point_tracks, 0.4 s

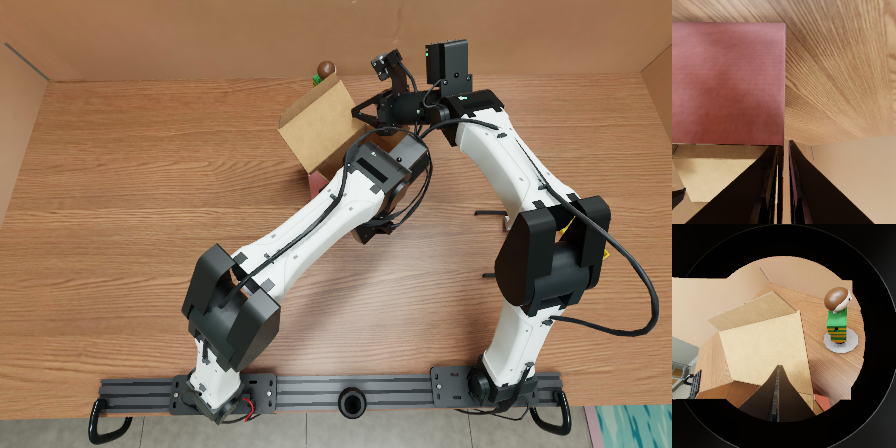R 41 -214 700, -84 -11 53, 50 -51 70, 0. L -13 -57 697, -40 -10 91, -71 67 -24, 13. Camera 784, 0 -35 -94
0: (417.9, 108.5, 0.637)
1: (355.1, 113.8, 0.693)
2: (359.9, 110.7, 0.707)
10: (358.1, 196.1, 0.588)
11: (323.0, 199.8, 0.693)
12: (335.5, 188.4, 0.701)

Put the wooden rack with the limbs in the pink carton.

0: (462.5, 114.3, 0.595)
1: (385.4, 119.5, 0.634)
2: (404.4, 106.3, 0.685)
10: (358.1, 196.5, 0.588)
11: (319.5, 202.8, 0.691)
12: (339.1, 185.0, 0.703)
